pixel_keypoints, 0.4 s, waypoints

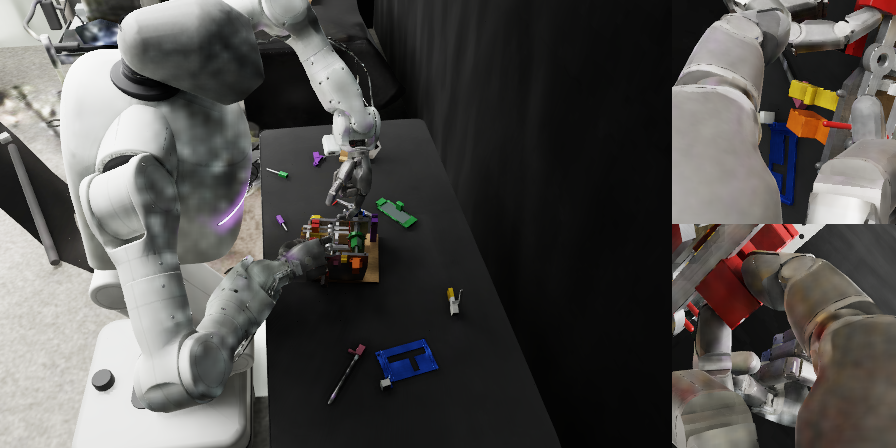R -57 47 1238, 8 -16 98, -100 -3 8, 16, tips -43 -82 195, -41 -106 196, -24 -78 97, -5 -82 91, 16 -87 80. L -5 -41 1231, -67 72 -18, 43 57 70, 48, tips -50 67 199, -48 123 199, -25 77 99, -5 79 94, 14 83 85. Camera 1058, 0 -69 -73

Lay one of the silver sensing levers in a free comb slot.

R470545503481529503473529502 L530425500505488502491462498t500500500i500499500
